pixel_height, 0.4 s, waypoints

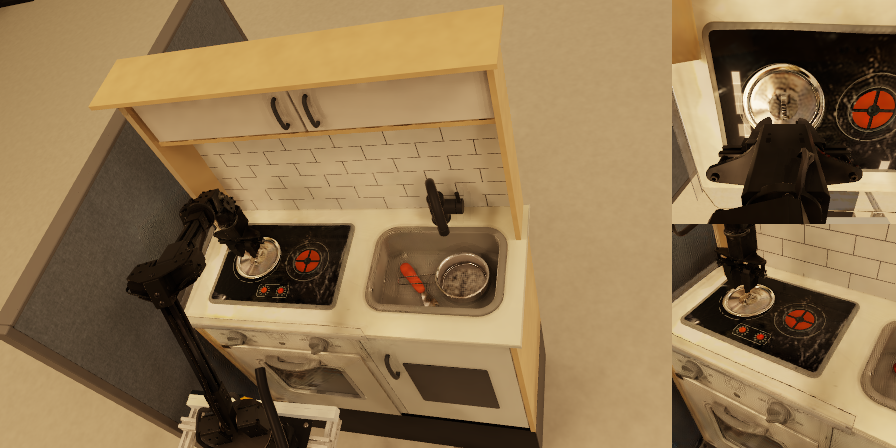R -482 878 687, -2 100 0, 98 2 -22, 25. Camera 931, -26 75 61, 95 32 0

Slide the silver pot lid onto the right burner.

R255252036499497498499
